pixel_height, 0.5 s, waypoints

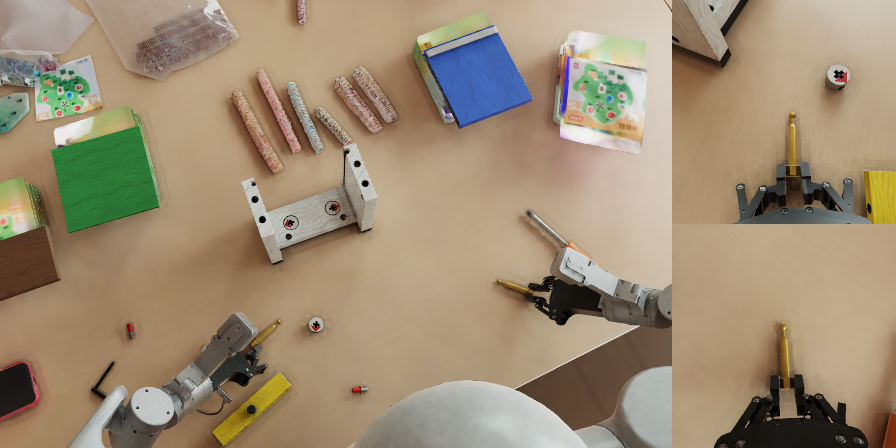R 339 1110 205, -61 75 24, 37 0 93, 13. L -143 1109 115, 45 75 48, 73 -1 -68, 13. Camera 1126, 0 96 28, 100 0 0

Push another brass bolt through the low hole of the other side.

R521259079501476503487 L239325061513511506487
